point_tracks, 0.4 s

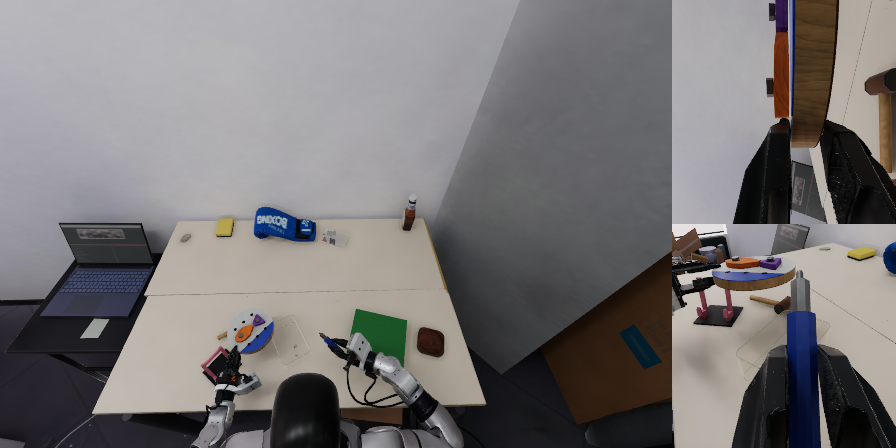R -9 349 833, -88 -21 43, 45 -63 63, 16. L -300 383 864, 1 -72 69, 6 69 72, 16. Camera 1023, 0 -69 -73
0: (371.4, 361.2, 0.782)
1: (330.0, 349.8, 0.821)
2: (335.6, 338.8, 0.844)
10: (225.0, 396.5, 0.781)
11: (238.0, 353.4, 0.877)
12: (234.4, 348.9, 0.851)

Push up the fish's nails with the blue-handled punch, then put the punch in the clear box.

0: (354.1, 354.8, 0.798)
1: (319.5, 345.0, 0.865)
2: (323.1, 339.4, 0.878)
10: (219.3, 395.2, 0.787)
11: (225.7, 352.1, 0.877)
12: (223.8, 349.6, 0.863)
